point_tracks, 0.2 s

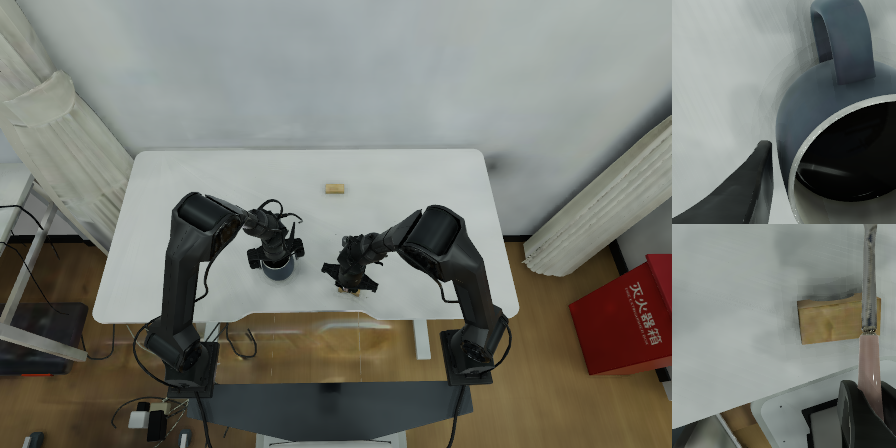R 31 165 1052, -5 47 88, 93 35 -13, 11. L -163 98 1117, -4 41 91, 96 -24 15, 99. Camera 1101, 1 -47 -88
0: (351.6, 270.0, 0.946)
1: (342.3, 284.3, 1.054)
2: (353.1, 288.6, 1.050)
10: (273.5, 243.5, 1.008)
11: (298.5, 253.8, 1.126)
12: (256.8, 264.4, 1.108)

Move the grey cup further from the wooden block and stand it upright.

0: (351.7, 269.9, 0.946)
1: (344.2, 285.0, 1.053)
2: (351.3, 287.8, 1.051)
10: (273.5, 243.5, 1.008)
11: (291.3, 255.8, 1.123)
12: (263.5, 262.8, 1.111)
